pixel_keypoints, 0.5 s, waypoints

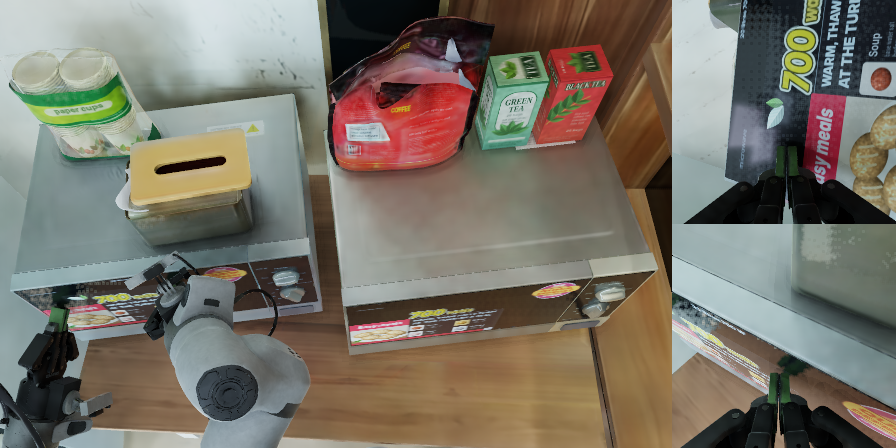R -269 116 960, -43 -23 87, 79 -56 24, 0. L -474 157 989, 20 -98 4, 15 7 99, 0. Camera 1122, -6 -48 -88

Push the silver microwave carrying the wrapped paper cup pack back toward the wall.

R362618513343584512355571513 L214710512233608517225609512
